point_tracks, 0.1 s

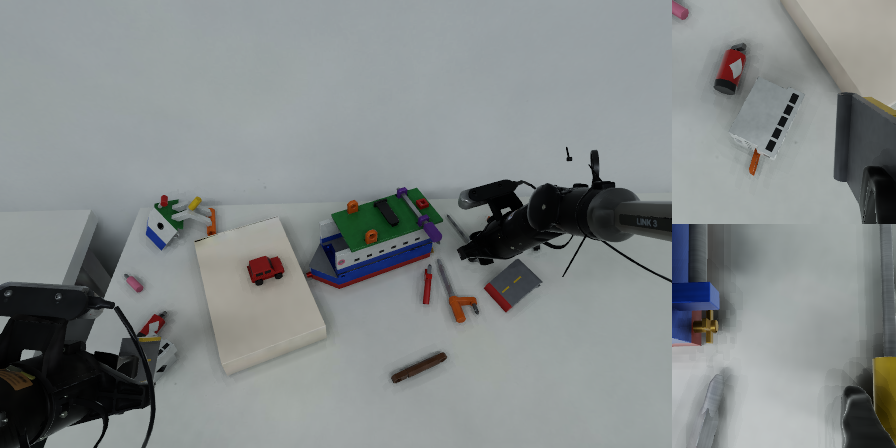R 254 47 730, -13 30 94, 94 -26 22, 30. L -220 148 432, 10 10 99, 99 7 -11, 4. Camera 585, -3 -68 -73
0: (518.0, 231.4, 0.617)
1: (468.4, 255.0, 0.725)
2: (492.9, 247.1, 0.736)
10: (26.6, 405.4, 0.313)
11: (134.4, 368.5, 0.431)
12: (112.6, 365.9, 0.433)

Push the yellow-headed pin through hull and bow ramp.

0: (516.4, 230.5, 0.617)
1: (466.7, 253.4, 0.726)
2: (490.8, 245.8, 0.736)
10: (26.5, 405.4, 0.313)
11: (132.4, 368.3, 0.431)
12: (114.3, 366.1, 0.433)
